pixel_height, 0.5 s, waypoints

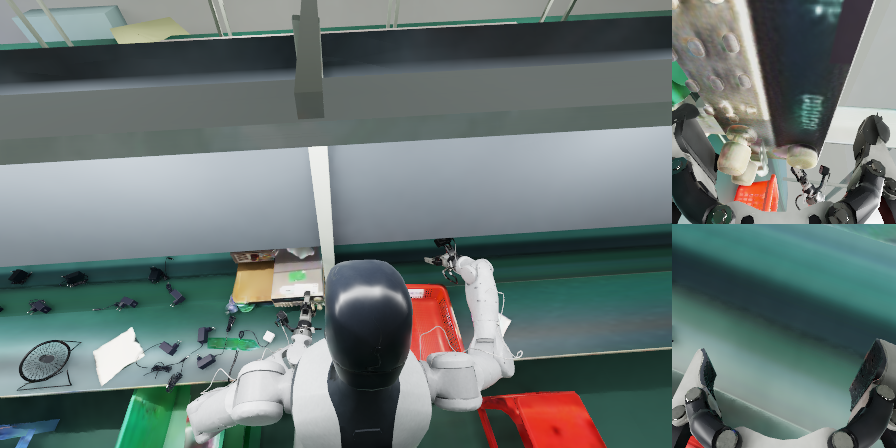R 445 1100 673, -36 60 72, 90 2 43, 120. L -146 1107 460, 8 13 99, 0 -99 13, 116. Camera 1258, -2 79 62, 100 3 0

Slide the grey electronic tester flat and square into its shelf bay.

L309298156502499500499
